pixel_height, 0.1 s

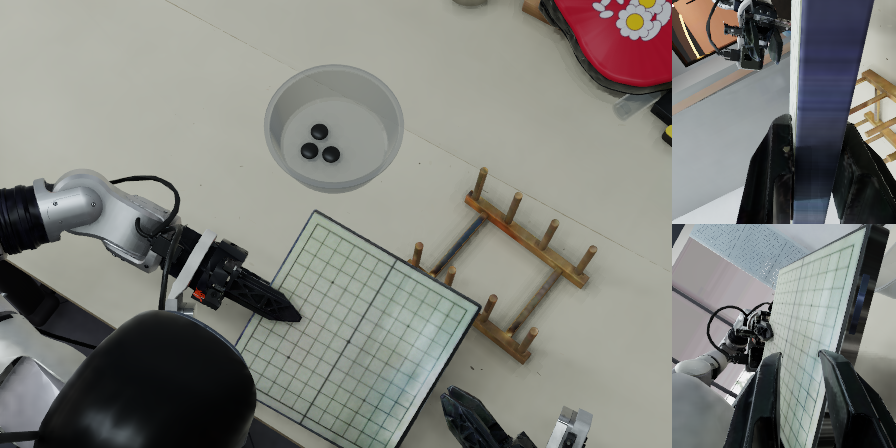R 111 903 201, -61 -18 77, 34 82 46, 22. L -44 895 285, 86 27 -43, -5 89 45, 15. Camera 1076, 0 92 39, 100 0 0

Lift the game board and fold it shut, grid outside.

R446396175499503506499 L290313179500499500485
